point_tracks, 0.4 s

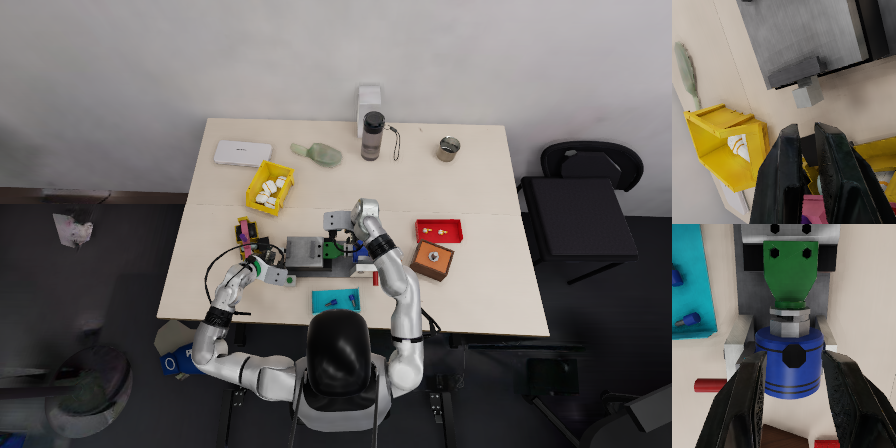R 38 37 948, -23 41 88, 1 -91 42, 31. L -187 96 1001, 35 -20 91, -32 89 32, 9. Camera 1058, -2 -41 -91
0: (361.7, 219.1, 0.842)
1: (349.4, 245.3, 0.938)
2: (349.2, 228.6, 0.959)
10: (250.1, 269.1, 0.891)
11: (272.2, 260.1, 1.006)
12: (274.8, 251.7, 0.996)

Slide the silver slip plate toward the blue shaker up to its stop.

0: (361.7, 219.0, 0.842)
1: (349.3, 245.4, 0.937)
2: (349.1, 228.4, 0.959)
10: (251.1, 264.6, 0.917)
11: (268.6, 255.9, 1.034)
12: (269.9, 249.9, 1.029)
